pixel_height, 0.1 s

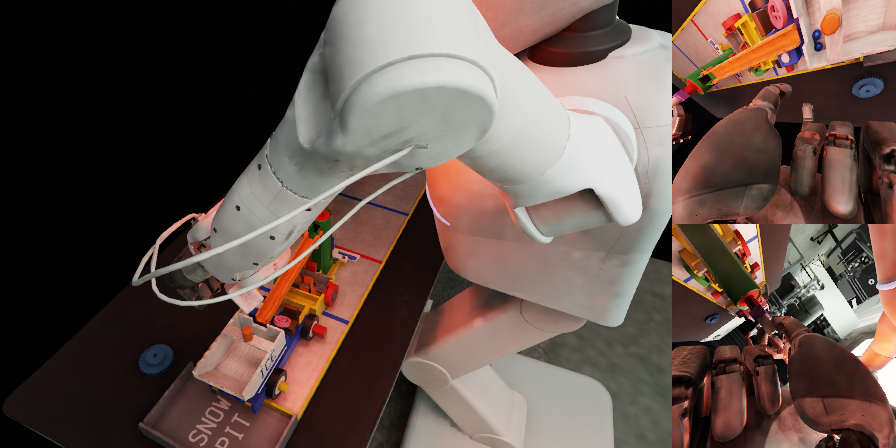R -25 548 693, 7 65 -76, 100 0 9, 12, tips -48 -83 193, -46 -102 194, -28 -77 96, -8 -81 90, 9 -89 81. L -180 591 479, 15 98 13, -99 15 4, 28, tips -52 75 195, -52 112 195, -29 79 95, -10 81 91, 9 87 82. Camera 765, 0 68 73, 100 0 0

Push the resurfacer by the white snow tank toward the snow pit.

R324187217500500500488t500500500m500500500 L235301164481479504501t500500500i500500500r500500500l500500500
